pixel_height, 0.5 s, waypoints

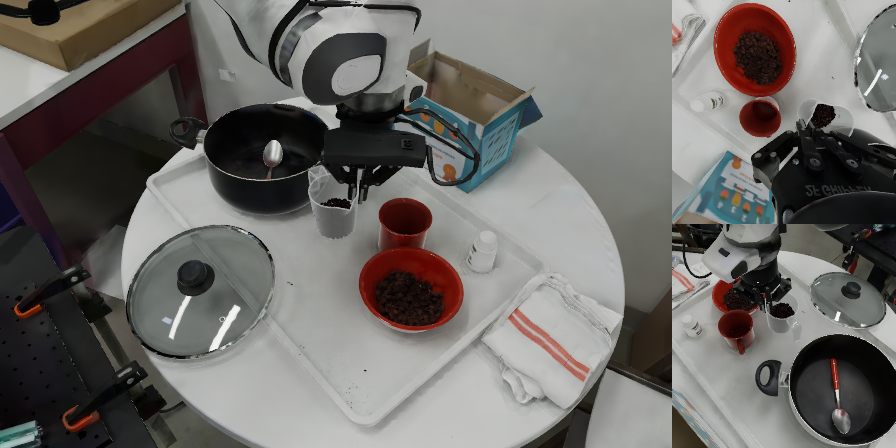R 45 570 618, -4 100 0, -100 -4 3, 4. Camera 711, 1 72 70, 100 -2 0

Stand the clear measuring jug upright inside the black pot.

R329135239501512504497
